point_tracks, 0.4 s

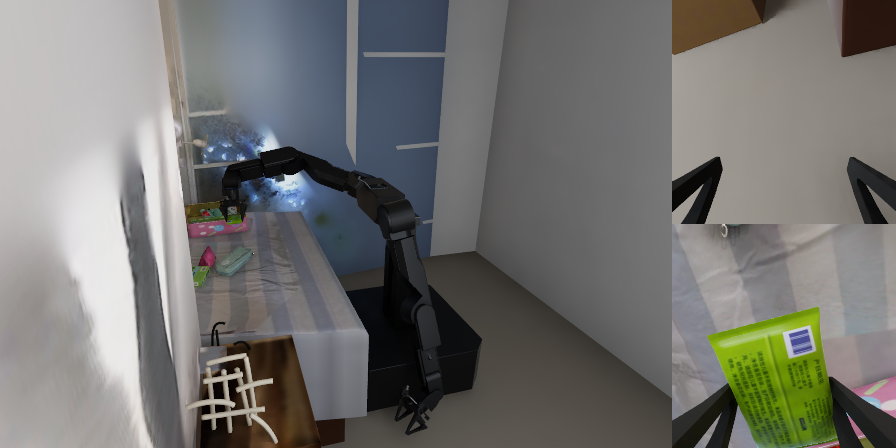R -457 -21 1904, 4 98 19, -100 3 4, 67. L 252 755 1591, -71 69 -16, -25 -4 97, 99. Base. Camera 796, 0 -93 -37
0: (232.4, 192.7, 1.881)
1: (244.1, 219.0, 1.902)
2: (225.0, 219.6, 1.905)
10: (424.4, 400.7, 1.610)
11: (396.7, 417.3, 1.649)
12: (409.6, 433.0, 1.533)
base: (0.000, 0.000, 0.000)

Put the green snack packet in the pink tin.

0: (231.8, 187.4, 1.908)
1: (237.1, 214.0, 1.922)
2: (228.2, 213.5, 1.936)
10: (424.5, 400.7, 1.610)
11: (396.8, 417.3, 1.649)
12: (409.7, 433.0, 1.533)
